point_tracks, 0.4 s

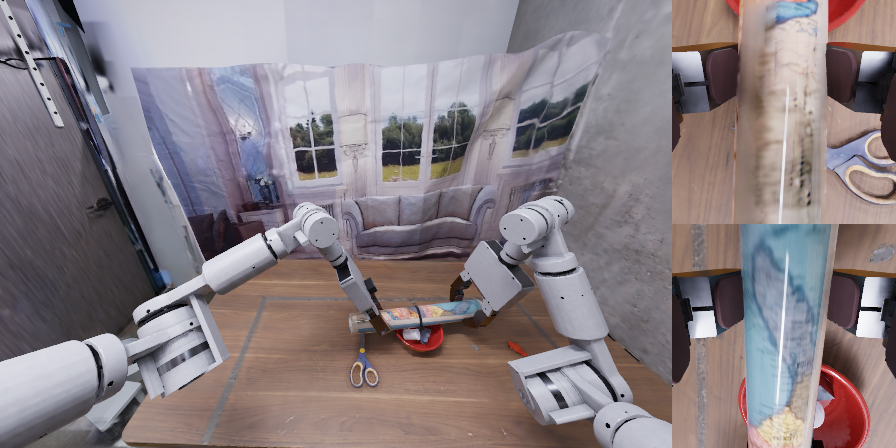R 427 296 778, -4 72 69, 14 69 -71, 51. L 150 312 742, 49 74 47, 14 46 -88, 50. Base. Camera 717, 0 -89 -46
0: (477.9, 292.7, 0.695)
1: (456.2, 301.3, 0.803)
2: (467.2, 321.2, 0.753)
10: (366.4, 298.4, 0.686)
11: (385.8, 329.5, 0.711)
12: (378.9, 311.4, 0.773)
base: (0.000, 0.000, 0.000)

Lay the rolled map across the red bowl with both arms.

0: (477.2, 295.7, 0.700)
1: (455.9, 304.0, 0.807)
2: (466.6, 323.8, 0.757)
10: (366.7, 301.4, 0.691)
11: (385.9, 332.0, 0.716)
12: (379.1, 314.2, 0.777)
